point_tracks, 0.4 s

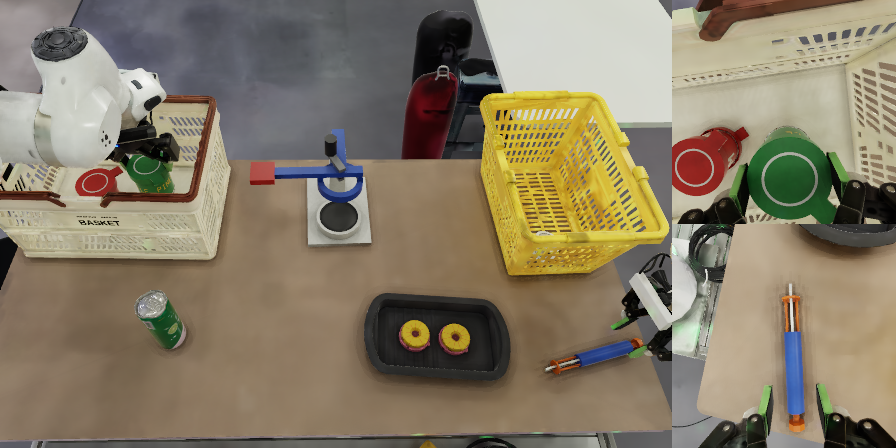R 495 194 838, -35 60 72, -26 -80 54, 46. L -360 -113 953, -2 34 94, 100 2 1, 77. Camera 864, 2 -57 -82
0: (690.1, 304.7, 0.751)
1: (640.0, 357.1, 0.820)
2: (617.7, 321.1, 0.855)
10: (125.2, 133.3, 0.840)
11: (174.3, 165.9, 0.954)
12: (123.8, 165.0, 0.952)

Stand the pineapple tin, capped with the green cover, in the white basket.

0: (690.1, 304.7, 0.751)
1: (640.0, 356.9, 0.820)
2: (617.8, 321.3, 0.855)
10: (137.3, 158.2, 0.893)
11: (172.8, 185.8, 1.006)
12: (144.9, 185.3, 1.006)
